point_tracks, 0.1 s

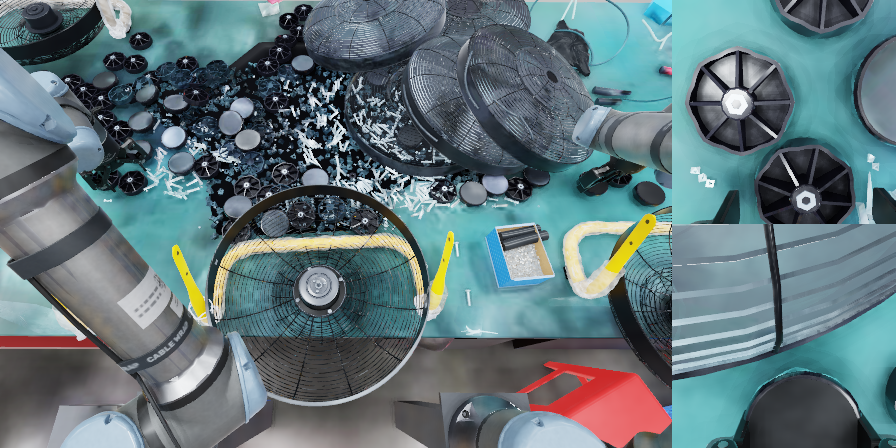R 669 -102 921, -1 39 92, 95 -29 14, 66. L -543 -117 927, -1 42 91, 71 -63 30, 87. Camera 819, 0 -42 -91
0: (627.5, 159.3, 0.811)
1: (577.8, 189.5, 0.915)
2: (605.8, 180.6, 0.927)
10: (102.2, 151.7, 0.818)
11: (147.2, 167.5, 0.943)
12: (110.9, 191.9, 0.911)

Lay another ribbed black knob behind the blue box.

0: (622.1, 163.6, 0.826)
1: (580.1, 190.8, 0.934)
2: (595.0, 186.1, 0.940)
10: (106.8, 156.6, 0.834)
11: (150.5, 171.6, 0.959)
12: (114.8, 195.7, 0.927)
